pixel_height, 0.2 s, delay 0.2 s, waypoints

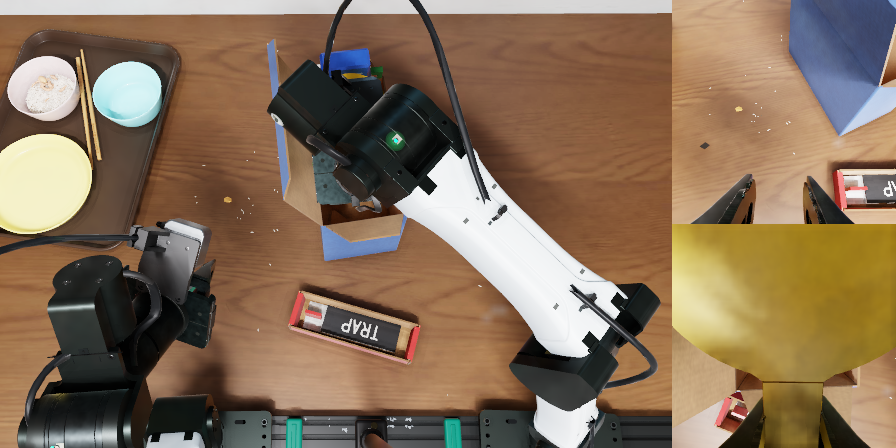R 23 623 283, -2 93 37, 99 -2 11, 20. L -159 635 172, 25 65 72, 95 0 -33, 22. Camera 908, -1 94 33, 100 1 0

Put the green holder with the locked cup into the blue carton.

R363173264496501499480 L201266274500500500501
